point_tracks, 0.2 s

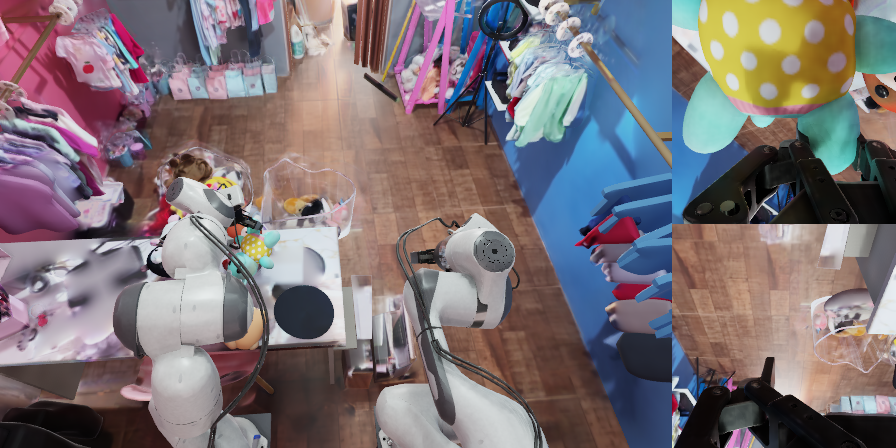R 252 82 989, -3 11 99, -100 6 -4, 88. L -263 5 1285, 42 27 87, -82 -30 49, 33. Camera 1270, 0 -57 -82
0: (451.1, 255.0, 0.869)
1: (456.8, 254.9, 0.991)
2: (414.7, 257.8, 0.987)
10: (231.8, 214.8, 1.181)
11: (249.9, 223.0, 1.298)
12: (261.5, 227.9, 1.272)

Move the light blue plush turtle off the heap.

10: (247.3, 206.8, 1.200)
11: (266.2, 217.9, 1.310)
12: (270.5, 220.1, 1.300)
